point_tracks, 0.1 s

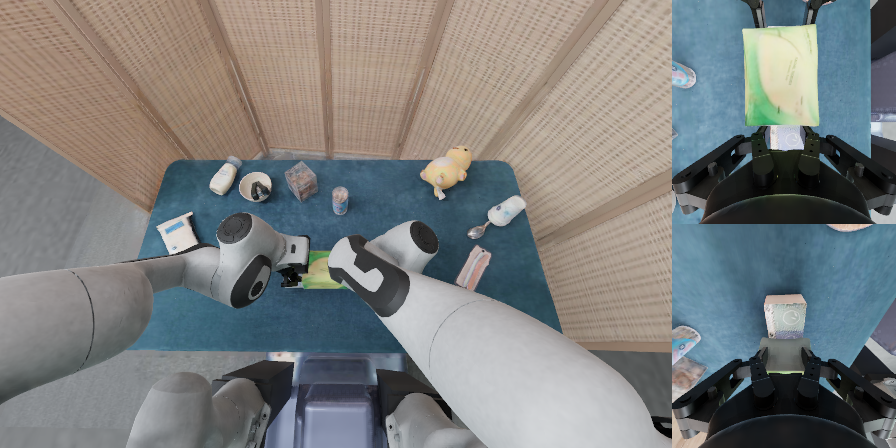R 46 137 766, -37 34 86, -3 92 -38, 53. L -110 134 768, 24 39 89, -3 92 -40, 48. Camera 869, -1 -39 -92
0: (371.0, 260.9, 0.663)
1: (351.4, 257.9, 0.780)
2: (351.3, 282.2, 0.752)
10: (282.2, 257.9, 0.662)
11: (298.3, 280.2, 0.755)
12: (300.2, 257.8, 0.782)

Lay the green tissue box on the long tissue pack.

0: (360.7, 262.5, 0.671)
1: (342.2, 260.0, 0.788)
2: (342.5, 283.9, 0.760)
10: (288.6, 262.7, 0.667)
11: (305.5, 283.5, 0.761)
12: (306.5, 261.2, 0.787)
